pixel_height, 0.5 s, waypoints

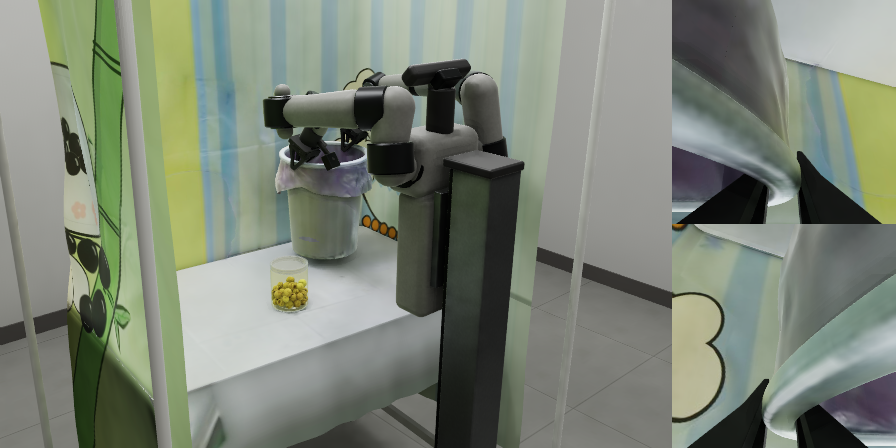R 30 556 2206, -40 87 27, -57 -1 -82, 16. L -112 555 2002, -42 85 31, -58 1 -81, 16. Camera 870, 0 34 94, 100 0 0

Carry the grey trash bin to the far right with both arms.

R350152298500500500484 L301170299499500500484
